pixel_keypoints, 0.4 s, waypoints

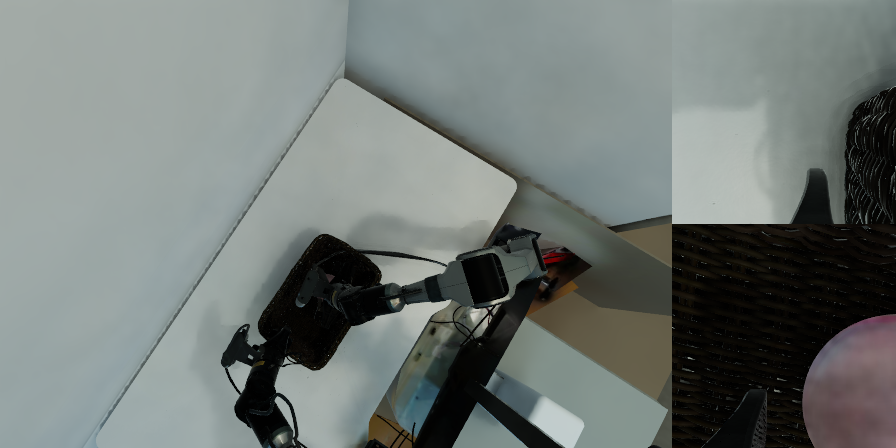R -18 171 1012, -26 1 97, 36 -93 10, 99. L -150 283 954, 2 -22 97, 53 -83 -20, 55. Camera 1070, 0 -13 -99

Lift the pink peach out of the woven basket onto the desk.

R505610499487619501498577497 L430715500448653499431692501
